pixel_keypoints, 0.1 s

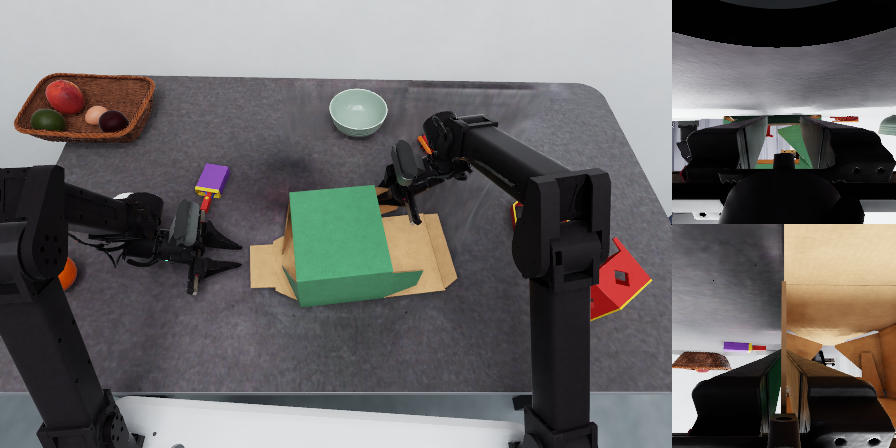R 71 -45 792, -80 39 46, 13 85 -51, 3. L -197 63 785, 87 18 46, -9 -86 51, 36. Camera 717, 3 -53 -85

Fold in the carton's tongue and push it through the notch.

R590425500535461498537471502 L336535500401533498400567501
